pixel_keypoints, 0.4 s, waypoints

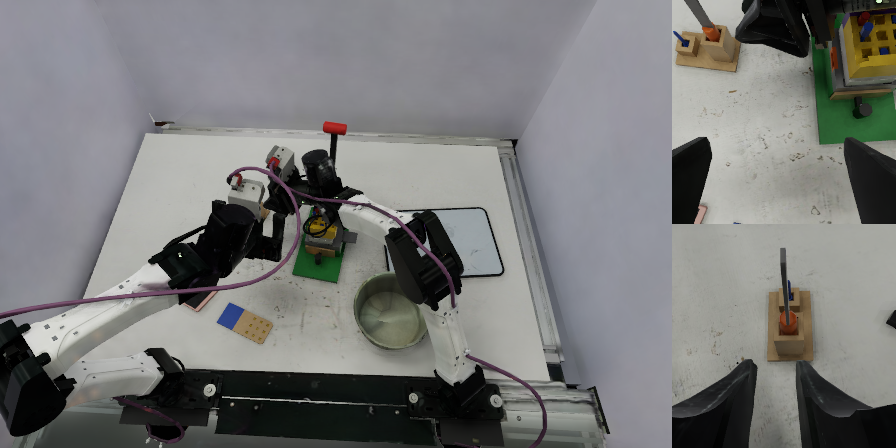R -162 -62 998, -88 -11 47, 39 -74 55, 25. L -167 18 866, 21 -42 88, 97 22 -12, 91. Camera 935, 1 -54 -84

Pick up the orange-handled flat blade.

R472464500427464498437441499 L399553500448522500398504501
